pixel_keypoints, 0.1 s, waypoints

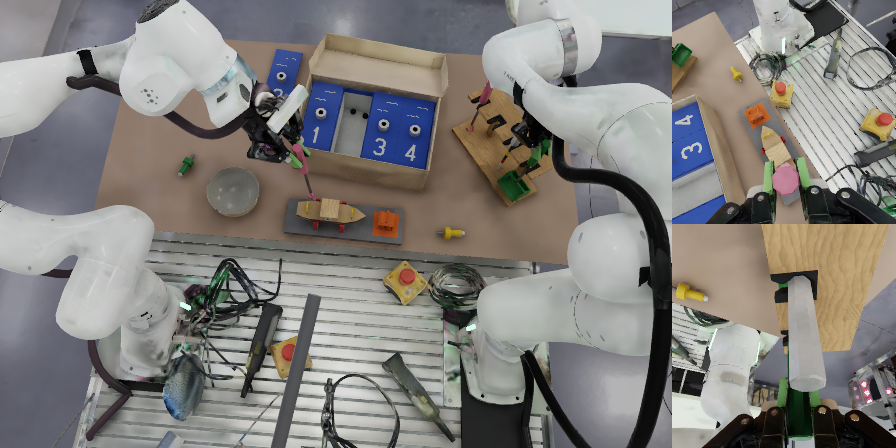R 431 -155 1090, 23 73 65, 87 -45 19, 19. L -69 -126 963, 56 54 63, -49 83 -28, 19. Camera 1162, 1 -37 -93

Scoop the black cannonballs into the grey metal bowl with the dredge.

R679331486676410488683403485 L422334500461406503466392498
